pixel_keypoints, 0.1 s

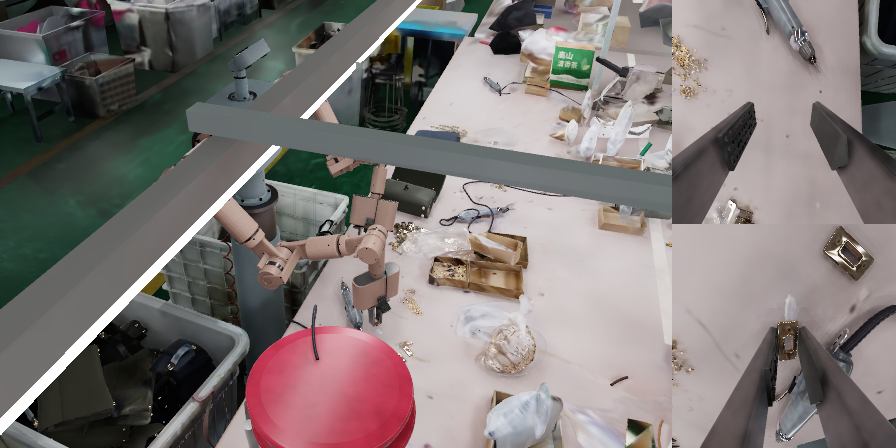R 120 290 1797, 3 81 59, -85 33 -41, 17. L 103 94 1984, -15 98 14, -95 -18 26, 53. Camera 1286, 0 -83 -56

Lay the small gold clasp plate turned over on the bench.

R536597495541633498534640501 L536492500521542494539547496
